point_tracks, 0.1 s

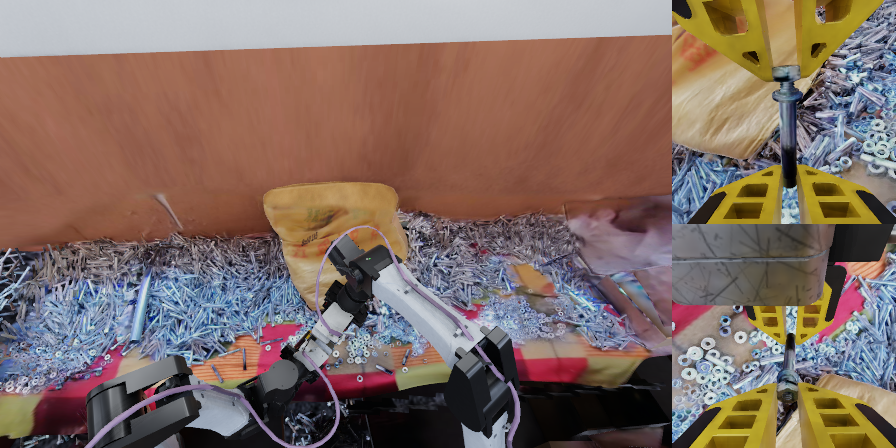R -7 227 764, -39 66 64, -81 -58 11, 12. L -43 276 794, 47 -48 75, 77 64 -7, 8. Camera 1189, 1 -69 -73
0: (354.6, 294.1, 0.687)
1: (338.4, 325.1, 0.762)
2: (327.5, 316.9, 0.765)
10: (290.1, 378.1, 0.704)
11: (322.5, 341.0, 0.793)
12: (313.9, 333.5, 0.795)

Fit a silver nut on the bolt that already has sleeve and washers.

0: (355.0, 294.7, 0.686)
1: (336.0, 323.8, 0.762)
2: (329.2, 318.5, 0.764)
10: (290.2, 378.0, 0.704)
11: (321.4, 339.9, 0.793)
12: (315.1, 334.5, 0.794)
